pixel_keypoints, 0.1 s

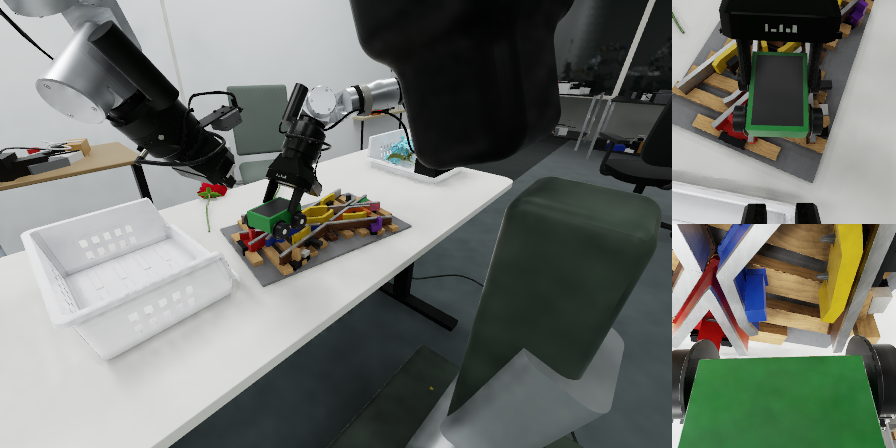R -135 -47 738, -35 94 -5, 82 28 -49, 72. L -210 -81 580, 33 44 84, 85 26 -47, 16. Camera 447, 0 -88 -48

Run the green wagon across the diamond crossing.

R460404495431468487456481497 L339370500393438502382432498
